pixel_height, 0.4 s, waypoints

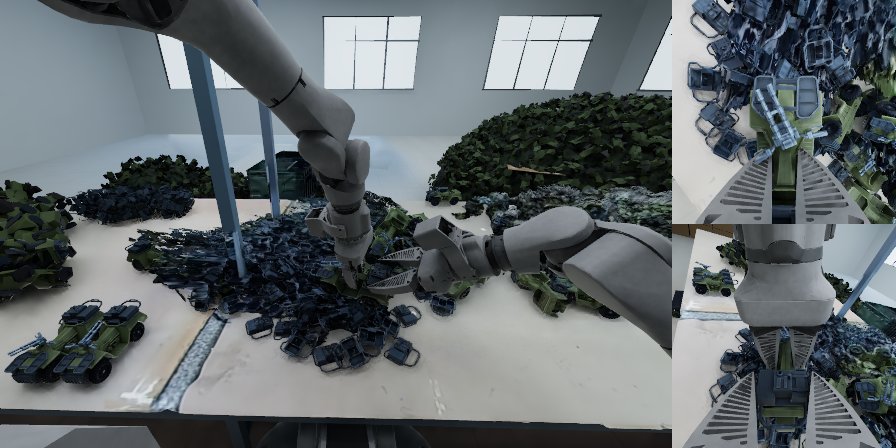R 100 381 492, -66 56 50, 40 -30 87, 69. L 53 428 535, 14 95 27, 41 -31 86, 29. Base. Camera 605, 0 46 89, 100 0 0

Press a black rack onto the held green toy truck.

R380275217501502501459 L357279177500500500471 B500500500
